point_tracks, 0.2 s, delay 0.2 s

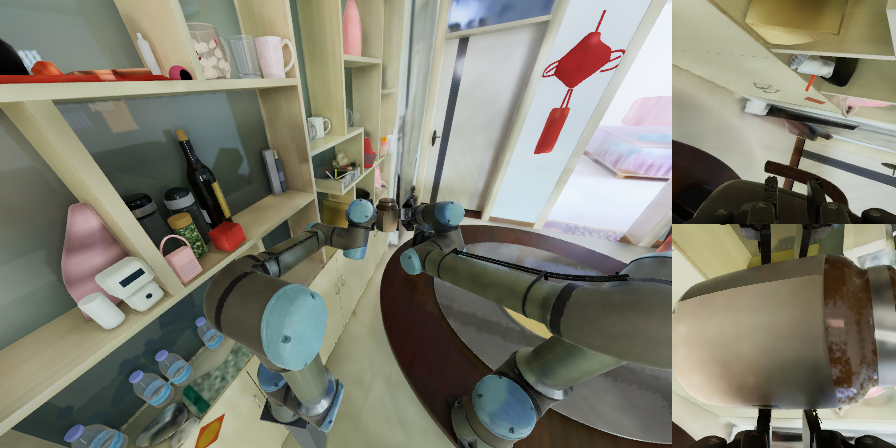R 292 -39 933, -19 -3 98, 1 -100 -3, 22. L 166 -37 942, 30 0 95, -6 -100 2, 22. Camera 915, -8 -83 -54
0: (416.4, 215.0, 0.815)
1: (401.0, 220.0, 0.934)
2: (401.2, 210.5, 0.932)
10: (368.9, 214.5, 0.827)
11: (372.5, 211.1, 0.942)
12: (373.1, 220.3, 0.941)

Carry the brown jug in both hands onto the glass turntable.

0: (416.5, 215.5, 0.814)
1: (400.7, 220.4, 0.932)
2: (400.9, 211.0, 0.931)
10: (371.0, 215.4, 0.827)
11: (374.7, 212.0, 0.941)
12: (375.3, 221.2, 0.940)
